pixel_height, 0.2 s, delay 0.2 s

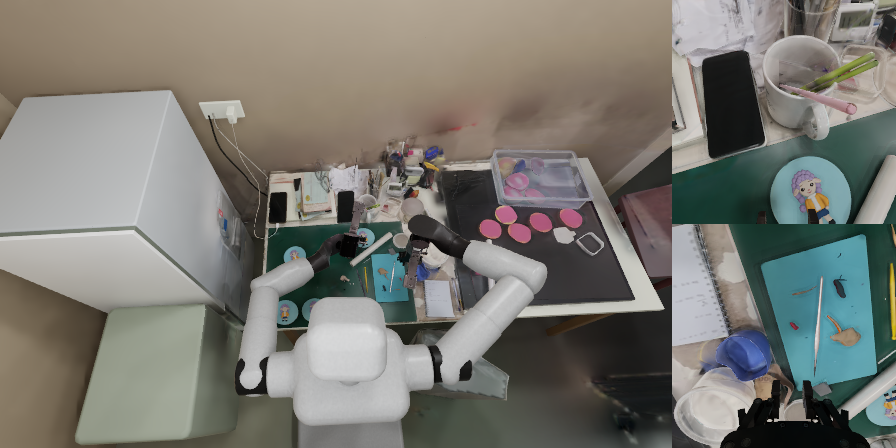R 244 1234 501, -1 100 1, -97 -1 23, 21. L 51 1308 652, 13 82 55, 98 0 -22, 41. Camera 1364, -2 88 48, 100 2 0

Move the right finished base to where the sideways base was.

R408263131500500500499 L359237055502504499501
